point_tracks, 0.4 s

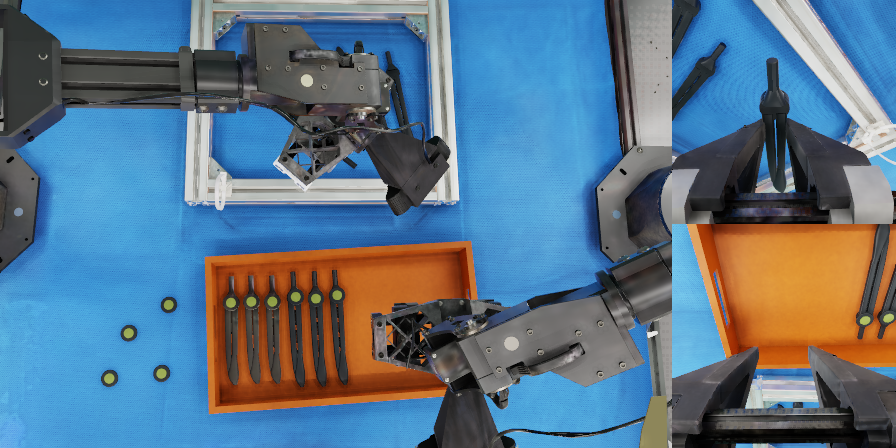R 107 112 661, -3 7 100, -100 4 -4, 38. L -16 -103 718, -18 8 98, -62 76 -18, 12. Camera 787, 4 -19 -98
0: (457.8, 337.7, 0.541)
1: (457.9, 323.7, 0.662)
2: (406.2, 325.9, 0.660)
10: (341.2, 112.0, 0.601)
11: (314.0, 148.5, 0.715)
12: (330.6, 128.8, 0.721)

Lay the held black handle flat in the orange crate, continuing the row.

0: (457.8, 337.7, 0.541)
1: (458.0, 323.7, 0.662)
2: (406.5, 325.8, 0.660)
10: (345.5, 129.7, 0.591)
11: (322.1, 165.8, 0.706)
12: (327.8, 150.6, 0.709)
